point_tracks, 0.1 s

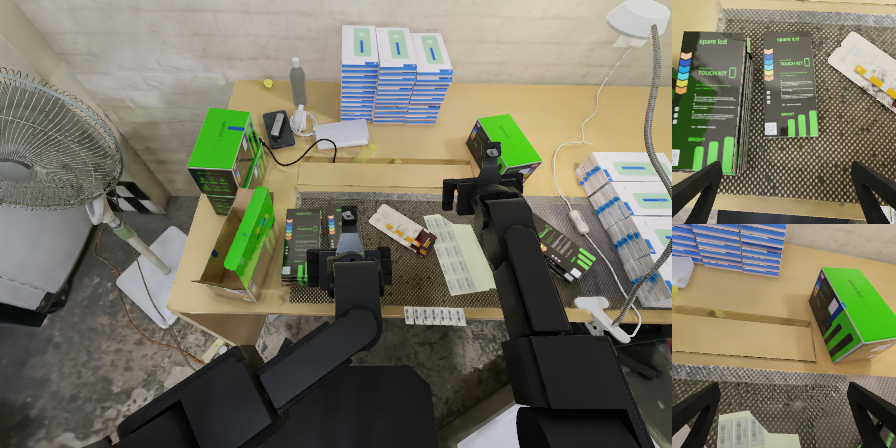R 293 -89 642, 10 -46 88, 99 -7 -15, 99. L 21 72 582, -3 -6 100, 100 -3 3, 100. Base. Camera 647, 1 -50 -87
0: (492.2, 204.8, 0.536)
1: (443.4, 185.0, 0.651)
2: (501.8, 180.0, 0.633)
10: (352.0, 274.7, 0.462)
11: (377.4, 259.8, 0.583)
12: (316.1, 261.8, 0.580)
base: (0.000, 0.000, 0.000)

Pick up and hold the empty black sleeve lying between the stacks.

0: (492.2, 204.9, 0.536)
1: (443.3, 185.1, 0.651)
2: (501.7, 180.2, 0.633)
10: (352.0, 274.6, 0.462)
11: (377.4, 259.9, 0.583)
12: (316.2, 261.8, 0.580)
base: (0.010, 0.000, 0.000)
